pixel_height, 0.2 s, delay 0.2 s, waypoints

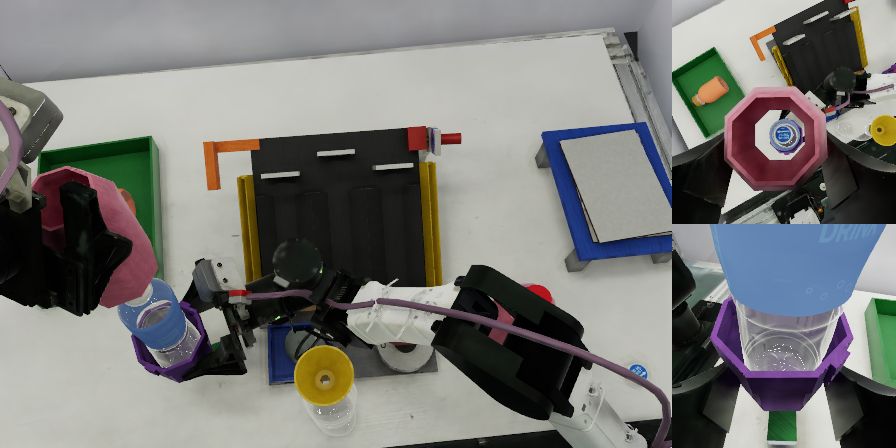R -212 763 196, -92 0 -39, -39 3 92, 75. L -222 442 214, 32 56 76, 92 1 -40, 76. Camera 888, -2 90 44, 100 2 0

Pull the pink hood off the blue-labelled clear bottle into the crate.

R182343129501501501460 L051170435500486502459
